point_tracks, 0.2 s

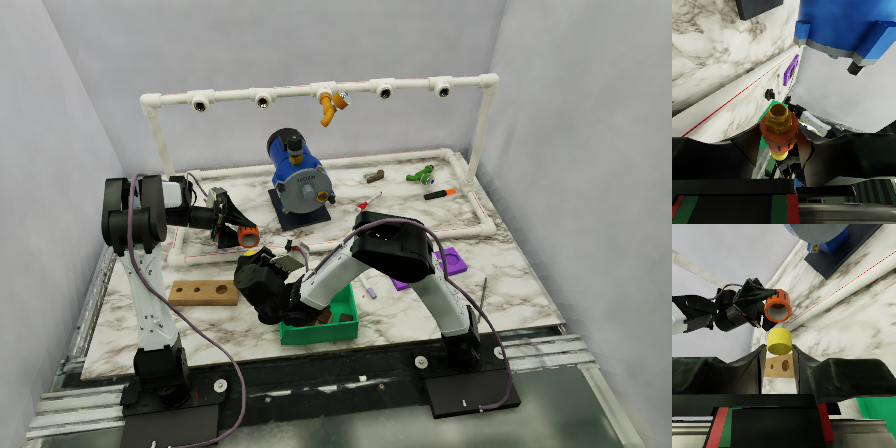R -197 94 1003, -24 -57 79, 66 50 56, 37. L -228 20 1090, 91 13 39, 33 -79 -51, 52. Camera 886, 0 -72 -70
0: (257.2, 299.8, 0.909)
1: (243.0, 258.3, 0.987)
2: (261.5, 268.9, 1.019)
10: (198.5, 225.9, 1.043)
11: (250.3, 220.6, 1.072)
12: (244.1, 242.5, 1.109)

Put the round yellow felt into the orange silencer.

0: (254.8, 291.5, 0.914)
1: (247.0, 253.3, 1.000)
2: (253.2, 257.2, 1.012)
10: (198.2, 225.9, 1.044)
11: (248.2, 226.9, 1.083)
12: (245.5, 236.3, 1.099)
